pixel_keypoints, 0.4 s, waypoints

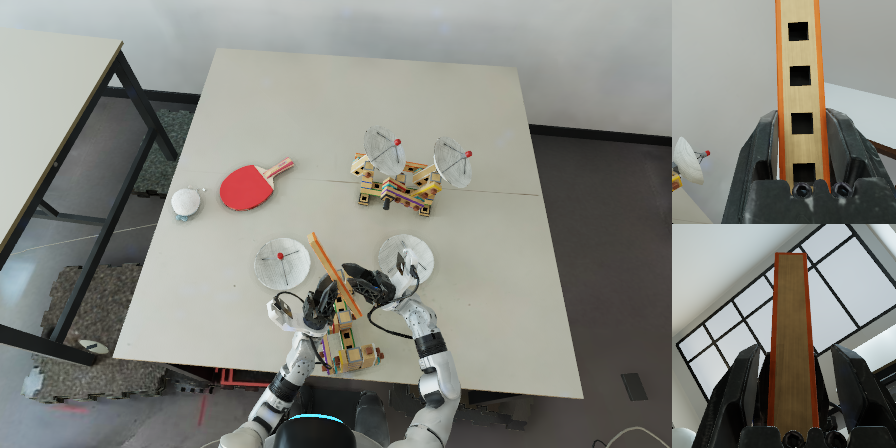R 27 102 791, -78 -45 -43, -21 -46 86, 46. L -9 115 787, 35 -86 -37, 22 45 -86, 31. Camera 1050, 1 -47 -88

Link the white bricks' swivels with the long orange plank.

R545595478505579473496550482 L477651499497588517495580482
